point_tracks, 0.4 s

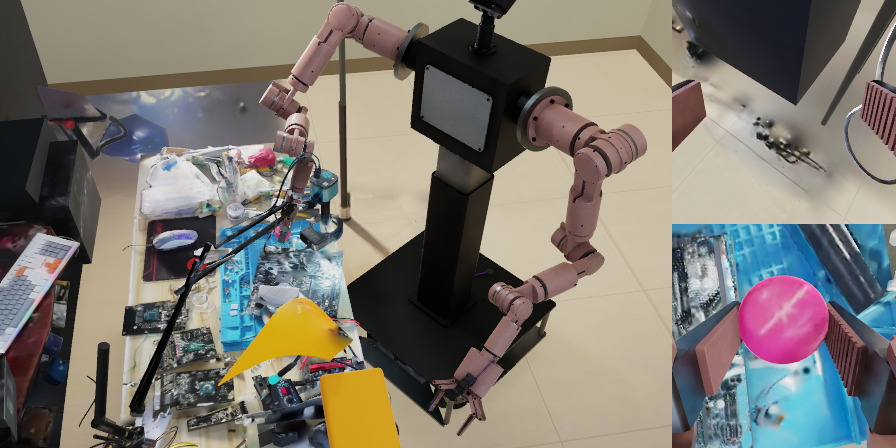R -155 26 2105, -25 67 69, 14 -69 71, 46. L 255 474 1700, -54 84 9, -69 -50 52, 81. Base. Camera 1512, 0 -72 -69
0: (292.1, 204.8, 2.022)
1: (281.3, 240.8, 2.082)
2: (285.5, 225.2, 2.129)
10: (471.5, 382.1, 1.689)
11: (427.2, 409.6, 1.726)
12: (459.9, 437.3, 1.674)
base: (0.000, 0.000, 0.000)

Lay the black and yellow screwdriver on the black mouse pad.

0: (292.2, 205.3, 2.024)
1: (281.1, 242.7, 2.079)
2: (286.0, 224.3, 2.135)
10: (471.4, 382.1, 1.689)
11: (427.1, 409.6, 1.726)
12: (459.9, 437.2, 1.674)
base: (0.000, 0.000, -0.001)
